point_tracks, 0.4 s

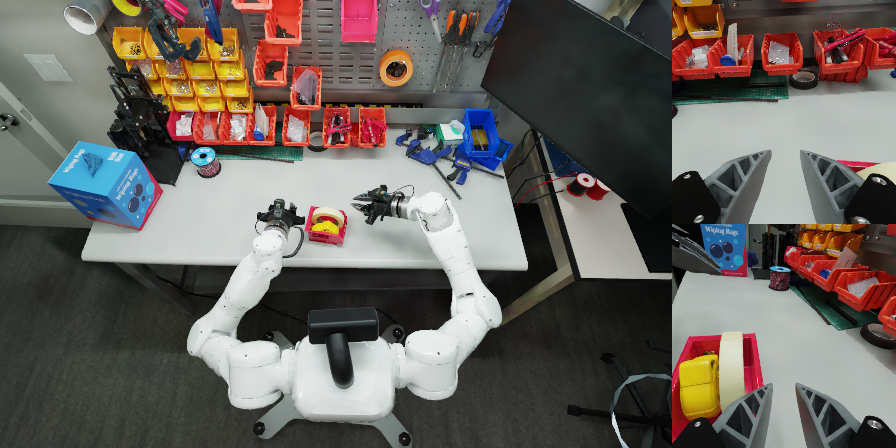R 65 -73 1263, -82 -13 56, 38 -85 36, 18. L -164 -62 1215, 7 -52 85, 99 10 -1, 23. Camera 1193, 0 -49 -87
0: (386.1, 206.1, 1.195)
1: (352.9, 207.3, 1.256)
2: (357.0, 198.1, 1.270)
10: (279.2, 224.0, 1.112)
11: (292.8, 205.9, 1.214)
12: (279.8, 204.6, 1.215)

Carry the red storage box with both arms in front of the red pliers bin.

0: (385.3, 200.4, 1.193)
1: (354.3, 211.9, 1.256)
2: (356.0, 202.8, 1.273)
10: (296.0, 232.2, 1.094)
11: (309.8, 225.1, 1.209)
12: (297.3, 223.2, 1.212)
